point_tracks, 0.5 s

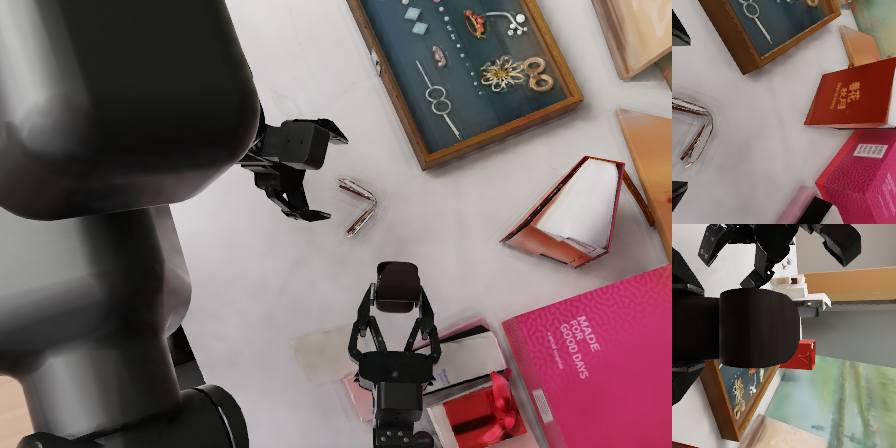R 72 86 1015, 5 -92 39, 100 4 -1, 49. L 1 -58 1116, 71 25 66, -23 97 -12, 95. Camera 1190, 0 -19 -98
0: (393.8, 393.6, 0.969)
1: (367.3, 293.6, 1.016)
2: (423.9, 296.1, 1.015)
10: (267.6, 153.1, 1.037)
11: (326.5, 222.0, 1.109)
12: (346.1, 139.4, 1.123)

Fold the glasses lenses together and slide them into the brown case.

0: (393.6, 393.5, 0.968)
1: (385.5, 294.4, 1.015)
2: (405.6, 295.3, 1.015)
10: (258.4, 186.5, 1.074)
11: (328.9, 242.2, 1.143)
12: (328.3, 155.0, 1.163)
